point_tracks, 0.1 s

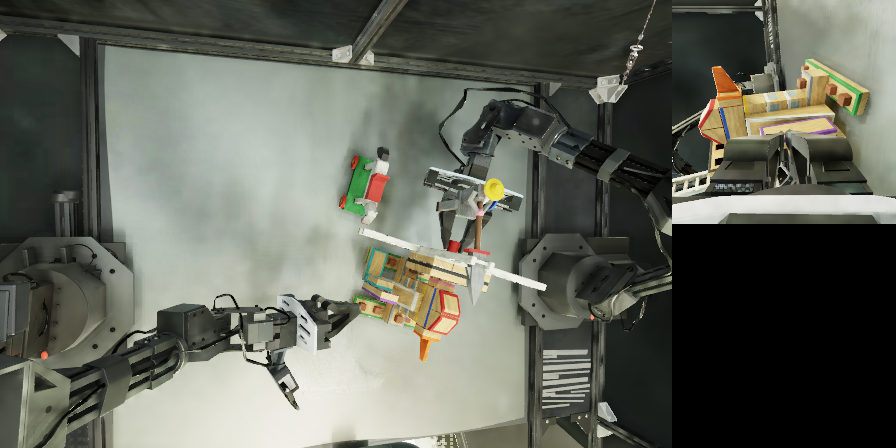R 187 33 614, -30 95 -1, -95 -30 6, 17. L 31 140 630, 87 2 49, -48 -11 87, 0. Camera 711, 24 3 -97
0: (476.5, 173.1, 0.615)
1: (465.0, 248.5, 0.612)
2: (442.6, 241.5, 0.615)
10: (285.9, 316.6, 0.571)
11: (351.6, 307.8, 0.638)
12: (358.0, 311.5, 0.621)

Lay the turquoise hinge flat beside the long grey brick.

0: (476.4, 173.1, 0.614)
1: (459.8, 246.9, 0.613)
2: (447.6, 243.0, 0.614)
10: (286.5, 316.5, 0.571)
11: (352.3, 308.0, 0.638)
12: (358.7, 311.7, 0.620)
